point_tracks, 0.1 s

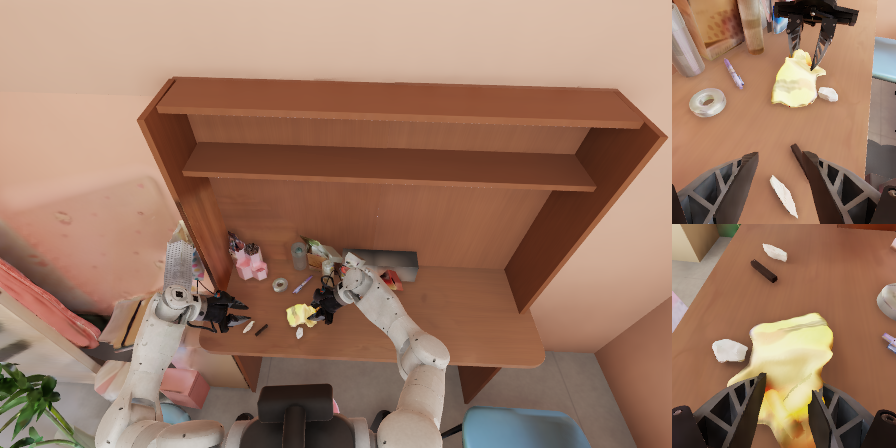R -88 323 1250, -70 53 48, -9 -73 68, 26. L -306 303 1180, 70 28 66, 33 69 -64, 36. Camera 1170, 1 -68 -73
0: (334.8, 300.0, 1.193)
1: (311.8, 320.2, 1.235)
2: (311.2, 308.7, 1.266)
10: (212.1, 309.7, 1.101)
11: (246.7, 320.9, 1.162)
12: (243.9, 306.8, 1.198)

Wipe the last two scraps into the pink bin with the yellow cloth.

0: (334.1, 307.1, 1.174)
1: (310.8, 325.0, 1.222)
2: (310.3, 319.8, 1.235)
10: (212.2, 309.8, 1.101)
11: (246.7, 320.9, 1.162)
12: (244.0, 306.9, 1.197)
